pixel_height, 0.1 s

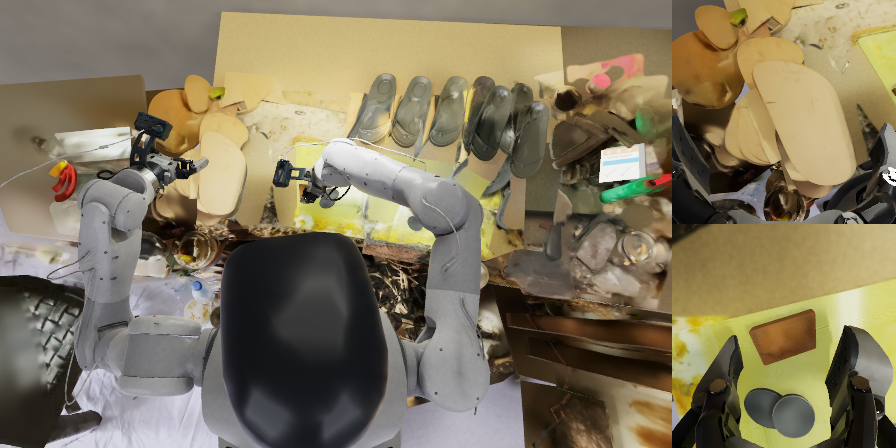R -84 1115 451, -41 91 8, 19 0 98, 68. L -358 873 455, 26 57 78, 94 4 -34, 126. Camera 1132, 0 95 30, 100 0 0

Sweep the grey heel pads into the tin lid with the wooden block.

R305190017500492500476
